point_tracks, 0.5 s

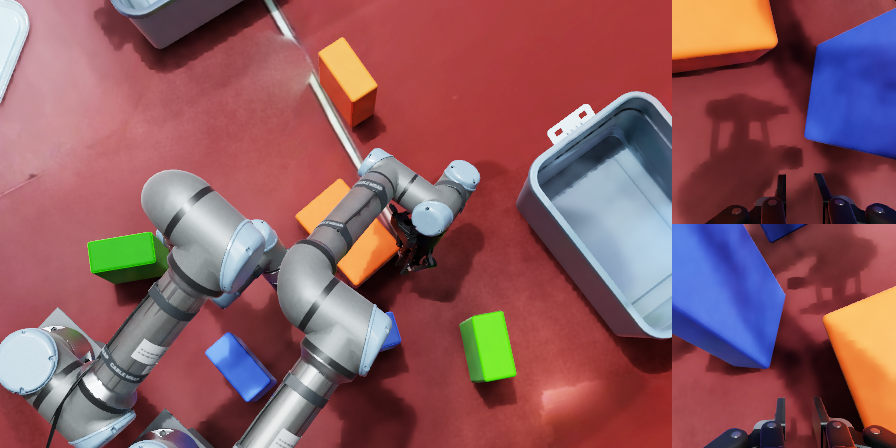R 156 98 2306, -37 66 66, -45 -75 49, 24. L -68 184 2288, 32 52 79, 39 69 -61, 24. Camera 2411, 0 -17 -99
0: (425.2, 232.8, 2.227)
1: (407.7, 273.5, 2.295)
2: (398.6, 259.1, 2.316)
10: (287.9, 279.0, 2.193)
11: (310.0, 310.7, 2.275)
12: (302.8, 296.6, 2.302)

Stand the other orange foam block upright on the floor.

0: (423.3, 200.0, 2.218)
1: (395.7, 218.9, 2.318)
2: (385.0, 204.4, 2.308)
10: (307.4, 273.3, 2.169)
11: (321.3, 272.6, 2.288)
12: (309.4, 257.6, 2.288)
